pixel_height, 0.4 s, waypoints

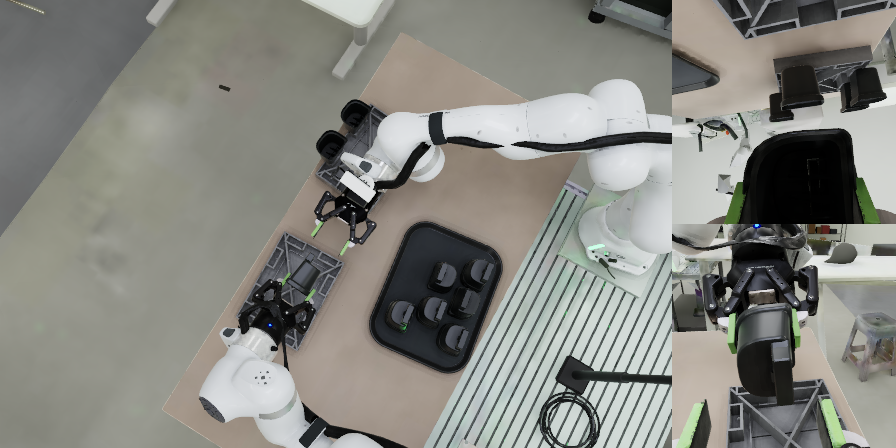R -16 1331 262, -55 14 -82, -83 0 56, 71. L -79 1338 170, 45 48 75, -83 -9 55, 62. Camera 1528, 0 97 23, 100 0 0

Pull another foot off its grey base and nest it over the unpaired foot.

R311265197501495507499 L299287192504496492460
